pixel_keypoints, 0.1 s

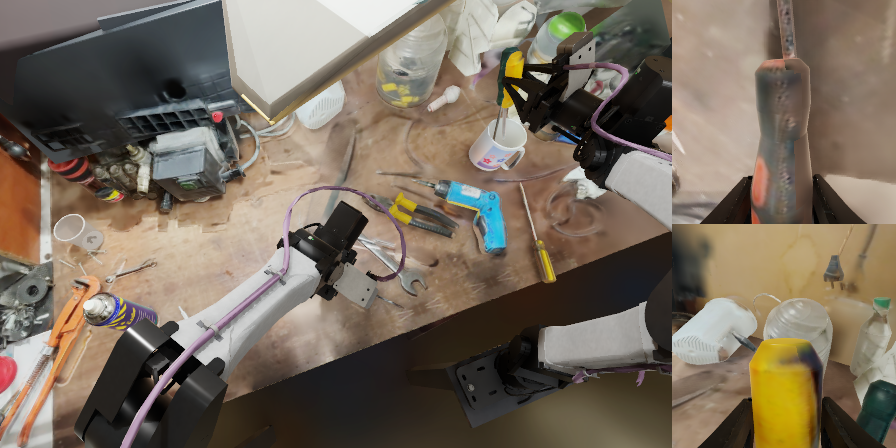R 308 -250 570, -59 -67 45, 79 -61 12, 32. L -1 98 694, 14 21 97, -49 86 -12, 28. Camera 700, 0 -41 -91

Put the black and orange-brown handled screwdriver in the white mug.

R751322484683266478692256468 L490565503496578506501565501
